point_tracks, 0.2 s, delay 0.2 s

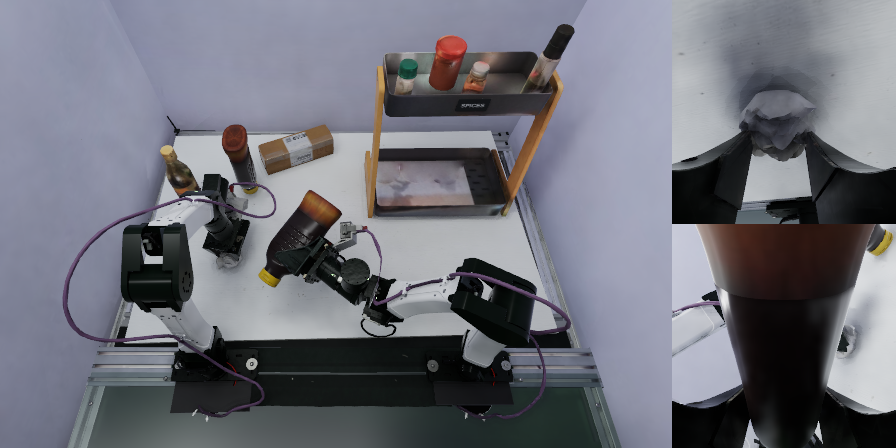R -113 72 845, -76 -55 35, 26 24 94, 54. L -296 82 1028, 3 37 93, 98 19 -11, 49. Camera 949, 0 -51 -86
0: (325.6, 287.9, 0.803)
1: (279.9, 252.9, 0.810)
2: (292.3, 258.0, 0.880)
10: (214.8, 239.2, 0.917)
11: (241.1, 256.1, 1.024)
12: (217.6, 251.3, 1.032)

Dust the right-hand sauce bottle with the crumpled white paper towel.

0: (325.6, 287.8, 0.803)
1: (283.5, 254.3, 0.829)
2: (289.2, 256.6, 0.861)
10: (211.5, 231.3, 0.877)
11: (232.0, 247.7, 0.988)
12: (223.0, 245.7, 0.991)
